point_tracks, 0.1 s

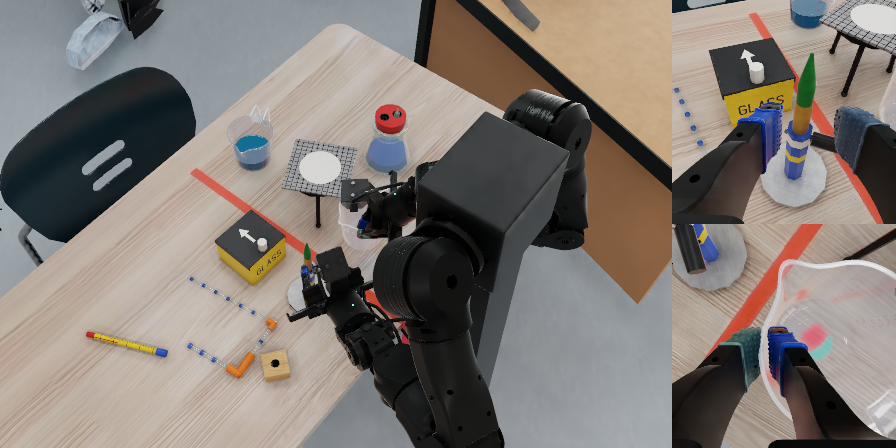R 48 12 1283, -52 38 76, 7 -87 49, 4. L -32 71 1206, -40 -52 76, 90 -36 23, 31. Camera 1206, 1 -56 -83
0: (403.9, 203.2, 1.191)
1: (362.9, 237.3, 1.277)
2: (363.6, 225.1, 1.289)
10: (346.7, 311.7, 1.115)
11: (330.5, 261.6, 1.212)
12: (302.5, 273.0, 1.200)

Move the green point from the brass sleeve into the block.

0: (406.3, 187.0, 1.167)
1: (364.0, 223.8, 1.251)
2: (363.7, 213.6, 1.260)
10: (346.7, 311.7, 1.115)
11: (330.3, 261.6, 1.212)
12: (302.7, 272.9, 1.200)
